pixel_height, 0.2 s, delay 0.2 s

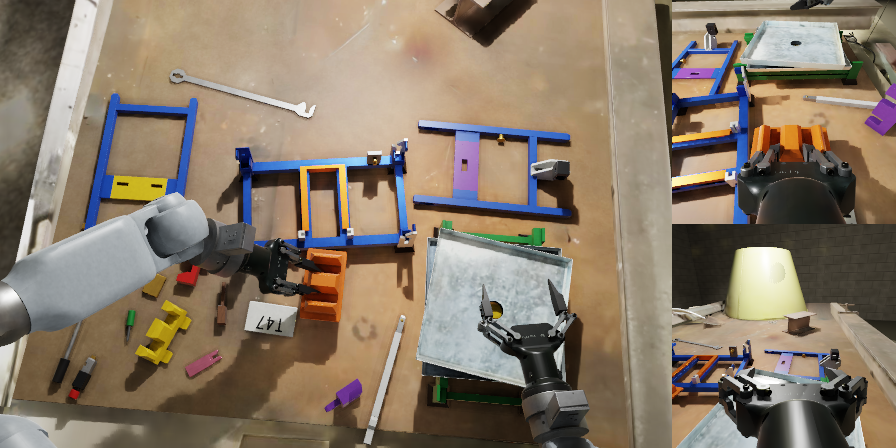R 284 986 240, -8 26 96, 100 1 8, 102. L -33 1089 266, 70 71 -8, -11 0 -99, 34. Camera 1149, 0 95 32, 100 0 0

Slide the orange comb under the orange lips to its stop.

L322270065501482499466
